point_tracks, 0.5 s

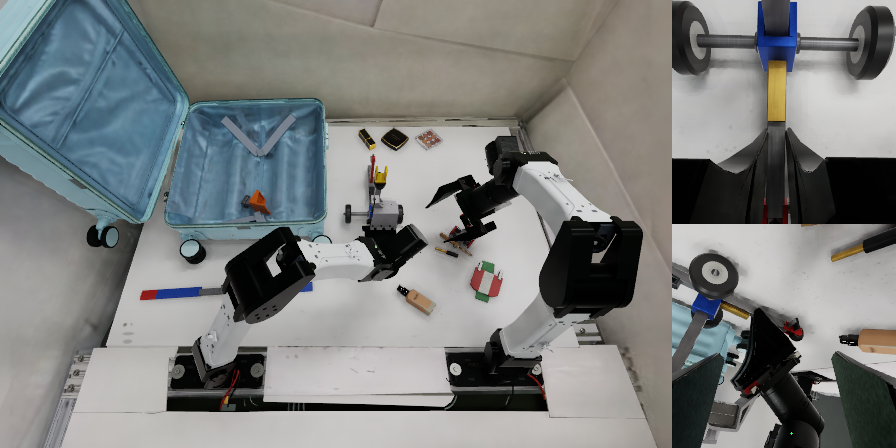R 257 -8 853, -39 35 85, 41 89 -18, 91. L 104 39 930, 0 -45 90, 100 0 1, 14. Camera 850, -1 -51 -86
0: (478.4, 200.4, 0.751)
1: (431.3, 200.6, 0.863)
2: (452.8, 241.4, 0.843)
10: (380.6, 263.4, 0.823)
11: (381.6, 238.7, 0.931)
12: (368.8, 238.7, 0.930)

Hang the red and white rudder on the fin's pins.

0: (493.4, 222.6, 0.747)
1: (446.9, 227.4, 0.864)
2: (480.4, 261.6, 0.841)
10: (380.6, 263.4, 0.823)
11: (379.0, 238.7, 0.931)
12: (371.4, 238.7, 0.930)
